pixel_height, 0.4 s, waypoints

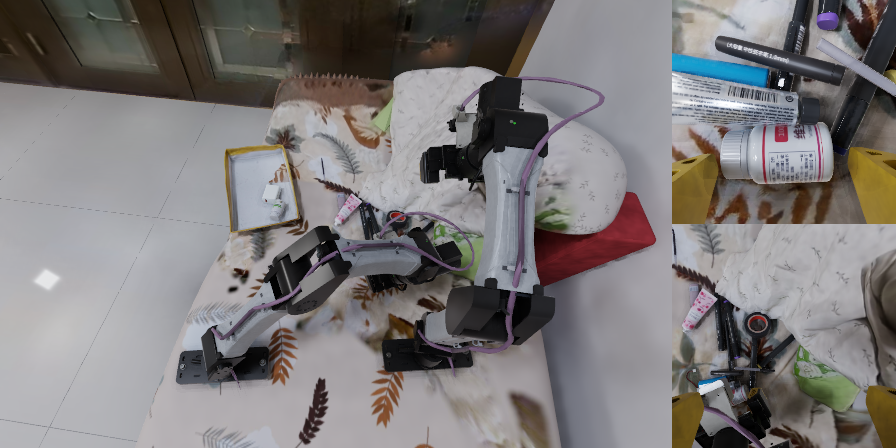R 241 550 476, -2 88 48, 100 0 4, 94. L 136 836 391, -18 90 41, 91 0 40, 77. Camera 868, 0 84 54, 100 0 0

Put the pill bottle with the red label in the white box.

R454173317 L386273025499502501499
